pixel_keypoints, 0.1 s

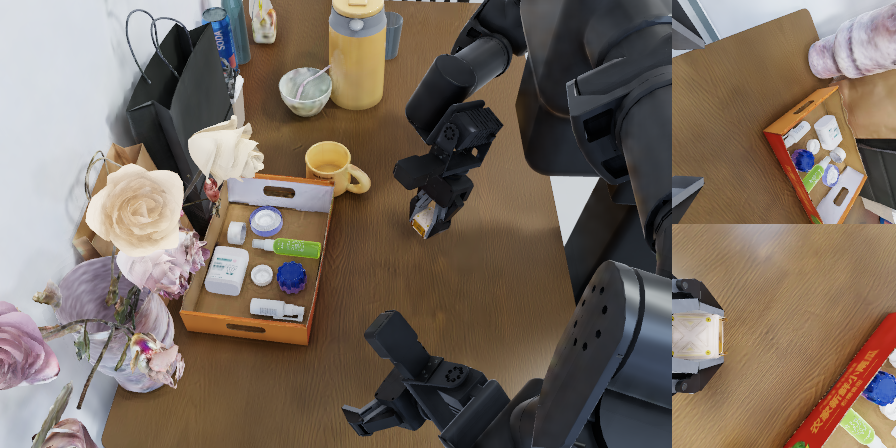R 165 -1 1085, -25 72 64, -57 -65 50, 38. L 44 225 838, -54 9 83, 62 -62 47, 106. Camera 950, -1 -61 -79

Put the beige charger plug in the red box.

R598409487582497492569476484 L586752500555688499505782501
